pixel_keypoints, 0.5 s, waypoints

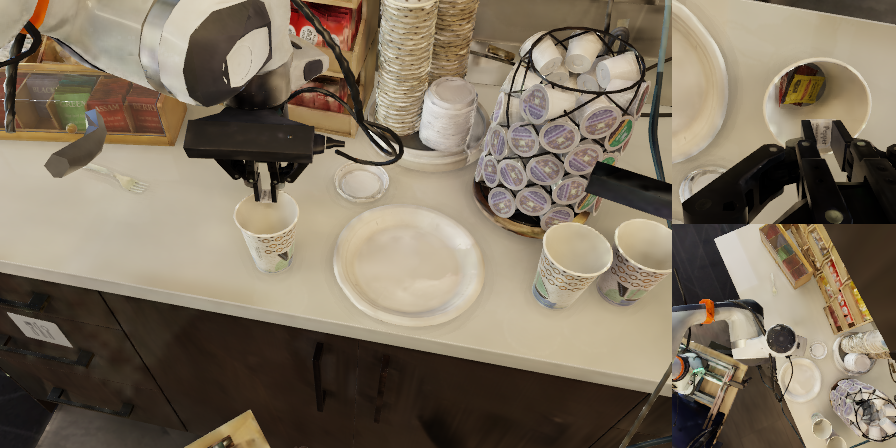R -95 -45 744, -2 64 77, -100 -6 3, 19. Camera 691, -1 -63 -77

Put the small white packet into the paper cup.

R422351485442455487422453487
